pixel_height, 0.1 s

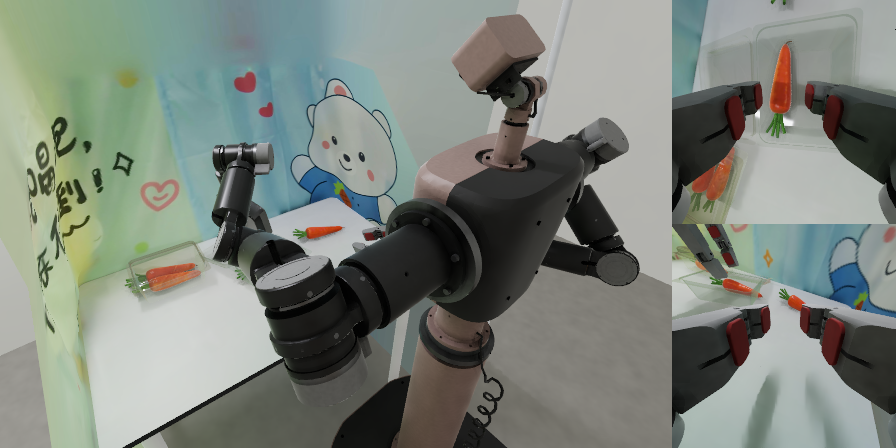R 80 695 916, -76 36 53, 52 -14 84, 51. L -235 714 887, 4 93 37, 77 21 -60, 71. Camera 795, 0 56 83, 100 0 0

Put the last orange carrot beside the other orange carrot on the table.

R361242100500500500499 L261254068494501509490
